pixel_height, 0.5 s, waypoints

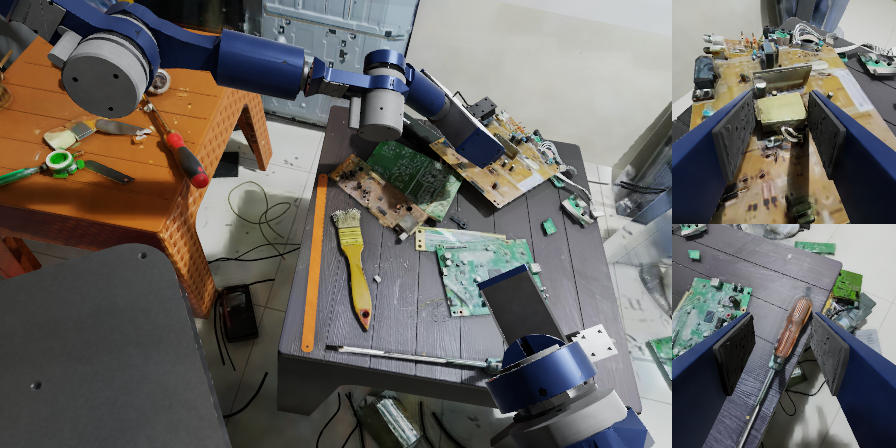R 280 461 137, 52 81 28, 32 11 -94, 43. L 307 521 515, 73 64 23, 38 -10 -92, 38. Camera 567, 7 84 55, 100 -8 0

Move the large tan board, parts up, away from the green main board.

R551356107500500500499 L489146046500500500513
